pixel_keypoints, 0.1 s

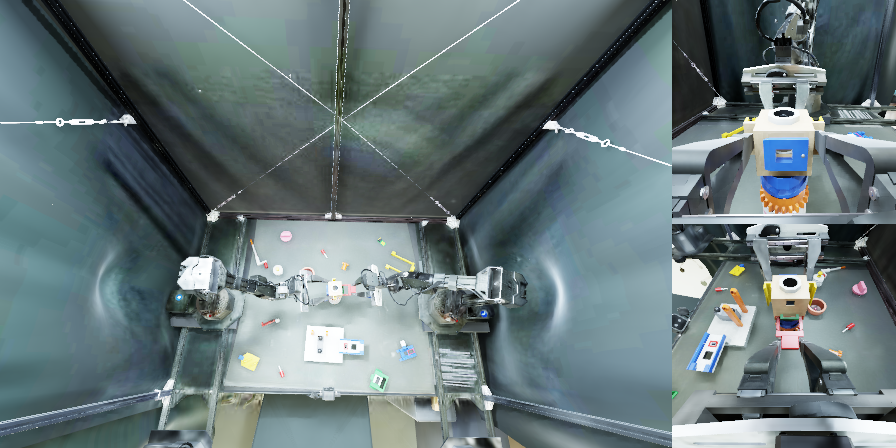R 77 257 1100, -86 27 44, -6 -90 43, 25. L -29 249 1069, 100 -4 6, 7 90 -42, 52. Camera 1252, 3 -43 -90

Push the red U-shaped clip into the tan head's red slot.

R548590502520604505519591500 L461600504492610509492586504
